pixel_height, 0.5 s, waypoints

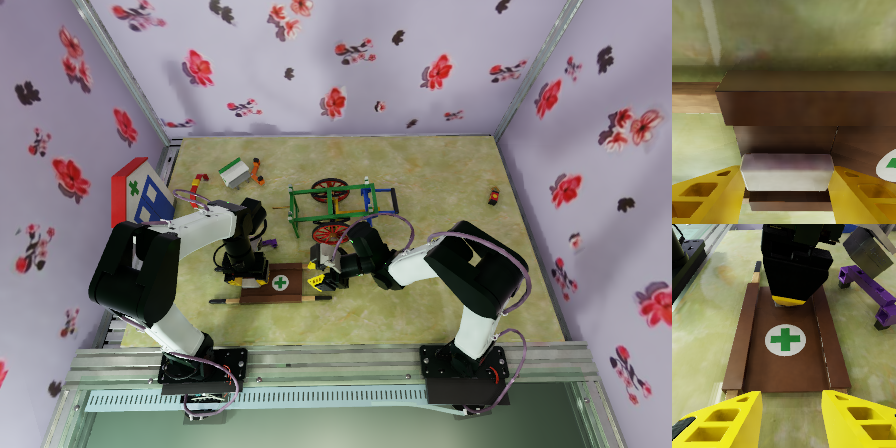R -61 790 314, -90 43 -3, -3 0 100, 35. L -226 820 305, 1 97 -24, 100 -1 3, 47. Camera 847, 0 86 50, 100 0 0

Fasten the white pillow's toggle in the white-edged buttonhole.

R313274057500500500501 L251282024500563501456
